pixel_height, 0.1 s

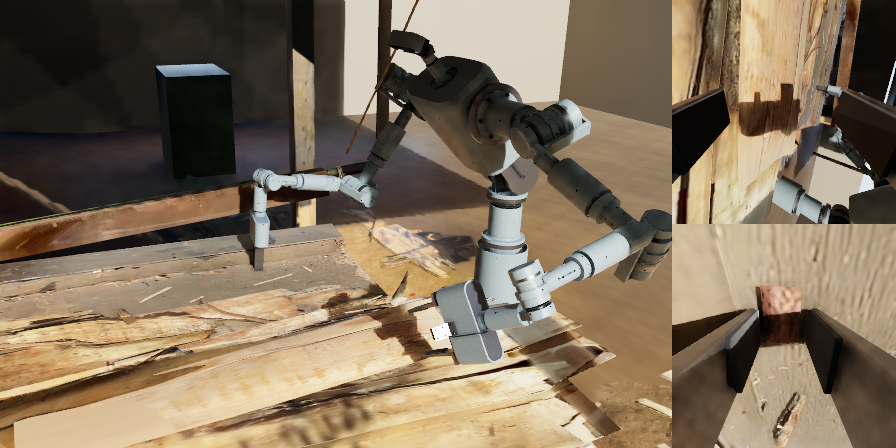R -263 893 2050, -7 100 -2, 24 0 -97, 37. L 183 684 1224, -54 50 67, -32 -87 39, 88. Camera 906, 0 34 94, 100 0 0

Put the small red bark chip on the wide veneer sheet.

R258265013500500500492 L424331222500500500501
